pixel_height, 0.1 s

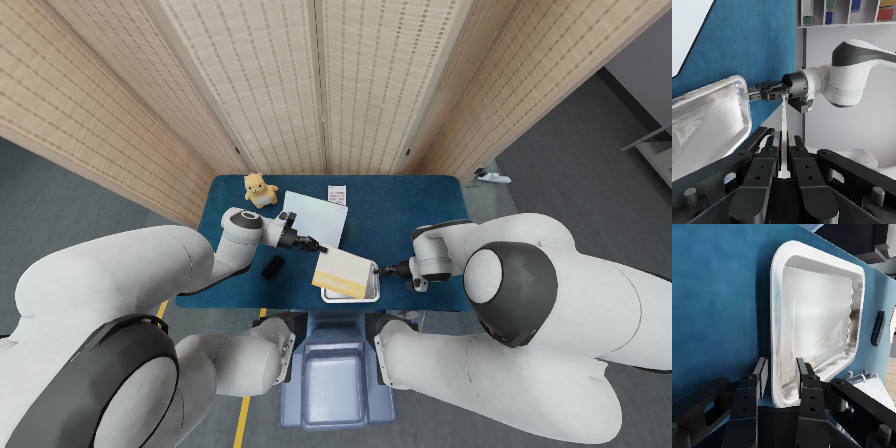R 179 855 114, -74 67 -2, -67 -74 1, 28. L -58 664 169, 90 36 -24, 37 -93 -3, 5. Camera 884, -1 93 38, 100 1 0

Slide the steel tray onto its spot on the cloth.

R386271062502502501499 L319259178508478510495
